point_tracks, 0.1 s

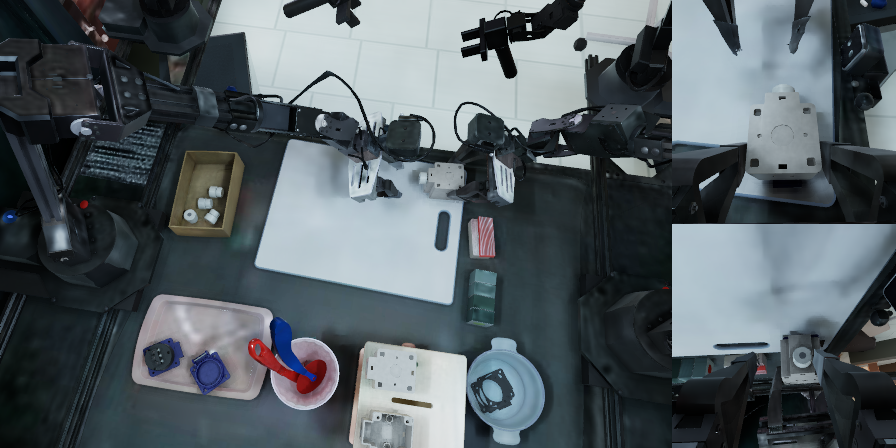R 112 -78 778, 66 31 69, 15 -95 28, 43. L 216 -83 796, -70 19 69, 9 -93 35, 53. Camera 769, 0 -35 -94
0: (356.3, 152.4, 0.695)
1: (395.8, 196.9, 0.769)
2: (399.7, 164.9, 0.787)
10: (516.7, 160.2, 0.713)
11: (452.6, 162.0, 0.809)
12: (452.7, 197.3, 0.783)

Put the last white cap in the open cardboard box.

0: (375.4, 145.8, 0.698)
1: (416.2, 188.4, 0.769)
2: (419.3, 156.7, 0.785)
10: (516.7, 160.2, 0.713)
11: (452.7, 165.2, 0.806)
12: (452.8, 194.0, 0.785)
